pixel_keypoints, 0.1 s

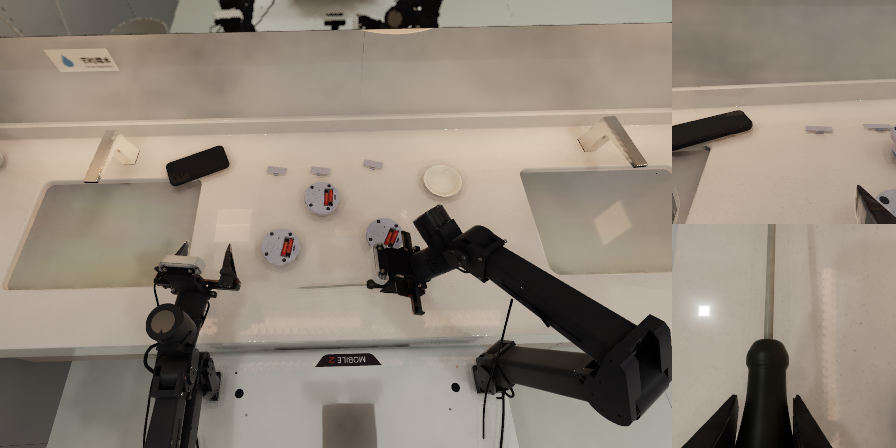R 104 125 783, -60 42 68, -4 -87 49, 26. L -267 52 768, 9 -87 49, 100 6 -8, 88. Camera 826, -1 -48 -88

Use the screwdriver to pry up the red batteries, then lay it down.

R592559498549594505548582489 L356621500
